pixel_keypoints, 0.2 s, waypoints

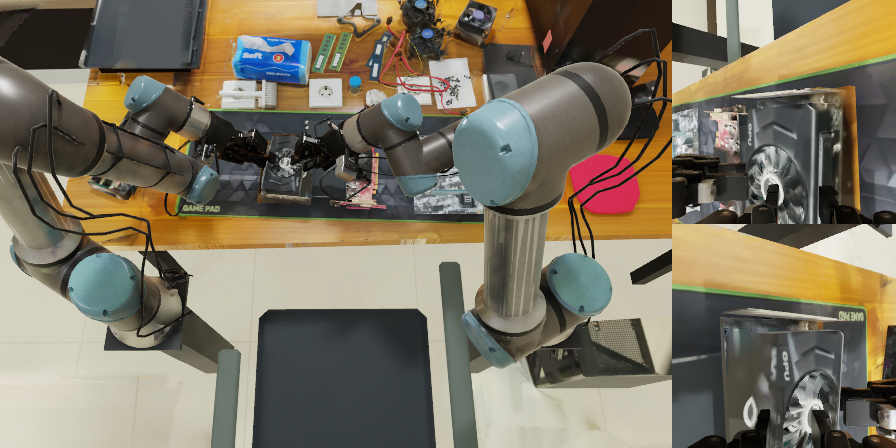R -80 -141 1190, -69 23 68, -72 -32 -62, 33. L -160 -147 1190, 71 34 62, -70 21 68, 32. Camera 1121, -1 -38 -92

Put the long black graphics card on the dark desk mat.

R505387503477418501461406505 L394373506432411503444403507
